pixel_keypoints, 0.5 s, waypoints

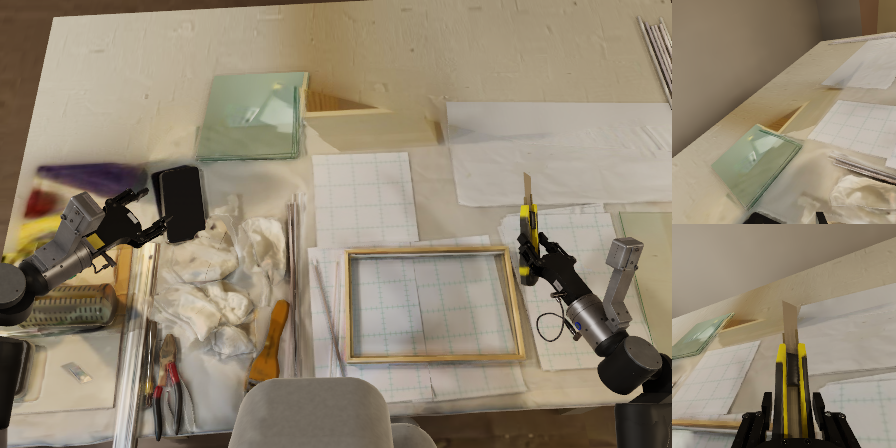R 353 31 1015, -36 -70 62, 88 -3 47, 38. L -309 -29 958, 57 -48 66, 67 74 -4, 51. Camera 1038, -1 -44 -90

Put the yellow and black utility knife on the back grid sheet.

R690516548636458539642455525 L262521512335536517328479515
